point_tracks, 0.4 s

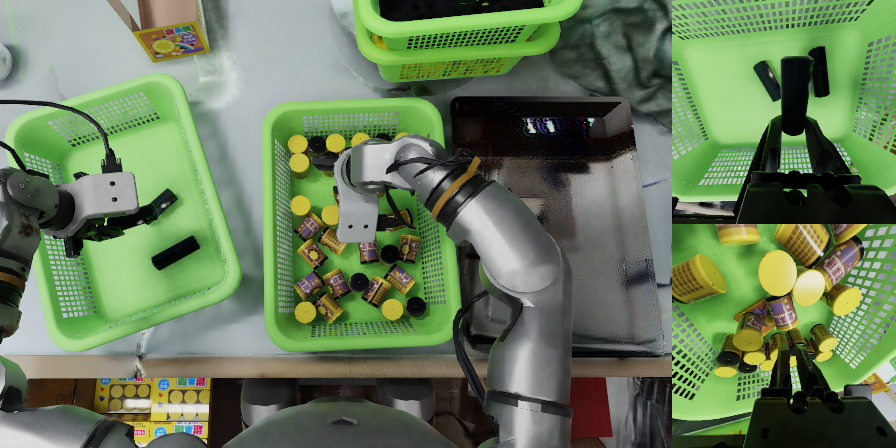R 12 -71 668, -18 -6 98, -98 -2 -18, 8. L -303 -1 629, 19 15 97, 26 94 -20, 23. Camera 708, 1 -21 -98
0: (363.7, 170.7, 0.550)
1: (353.4, 175.9, 0.670)
2: (334.9, 175.2, 0.665)
10: (45.6, 207.4, 0.512)
11: (118.2, 238.3, 0.625)
12: (113.0, 209.1, 0.633)

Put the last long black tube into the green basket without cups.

0: (361.1, 172.4, 0.568)
1: (350.8, 176.4, 0.688)
2: (333.3, 175.6, 0.683)
10: (36.3, 228.9, 0.549)
11: (103.8, 248.2, 0.663)
12: (101.6, 235.1, 0.667)
